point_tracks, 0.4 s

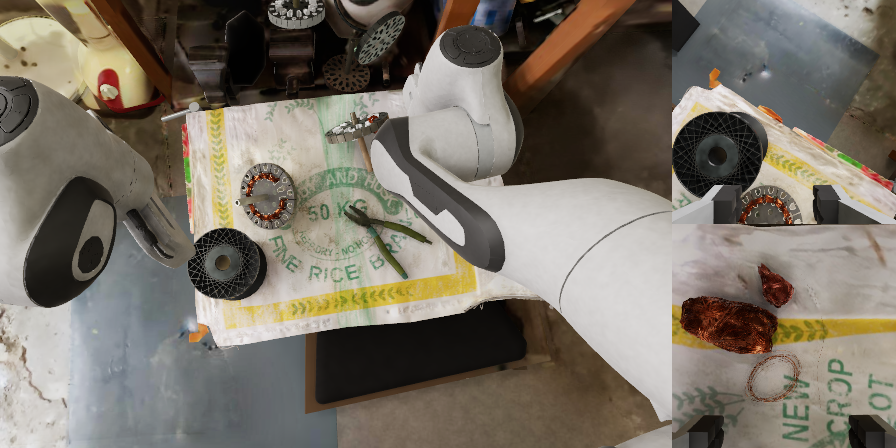R 155 -135 727, 1 24 97, 20 95 -24, 70. L -251 -20 561, 0 22 98, -63 -76 17, 41. Camera 753, 0 -21 -98
0: (436.6, 116.8, 0.610)
1: (414.9, 127.8, 0.737)
2: (427.5, 172.7, 0.716)
10: (111.3, 183.0, 0.444)
11: (146.1, 194.0, 0.566)
12: (169.8, 226.6, 0.556)

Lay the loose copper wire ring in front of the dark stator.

0: (434.8, 114.7, 0.614)
1: (413.3, 123.9, 0.741)
2: (425.3, 169.6, 0.722)
10: (111.1, 182.9, 0.444)
11: (145.4, 193.1, 0.566)
12: (170.4, 227.4, 0.555)
